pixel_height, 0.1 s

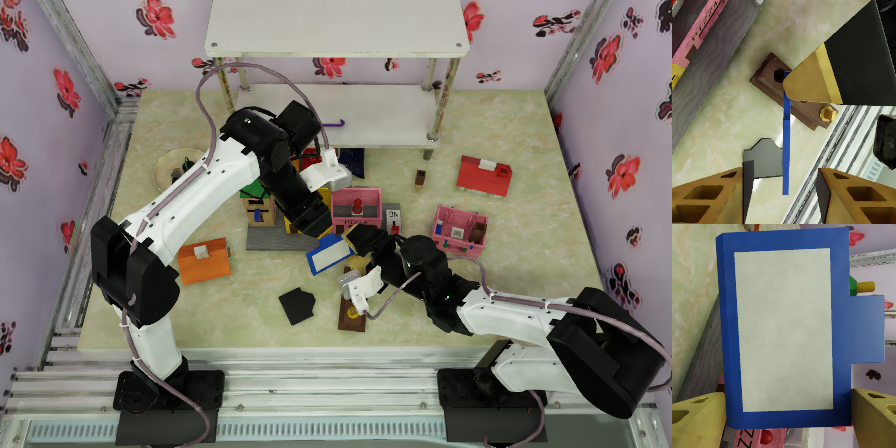R 31 814 406, -75 33 57, -18 -94 30, 61. L -32 736 415, 41 90 -13, 49 -34 -80, 34. Camera 952, 0 87 49, 100 0 0

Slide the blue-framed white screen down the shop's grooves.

R350245145501500501459 L317224216500500500499
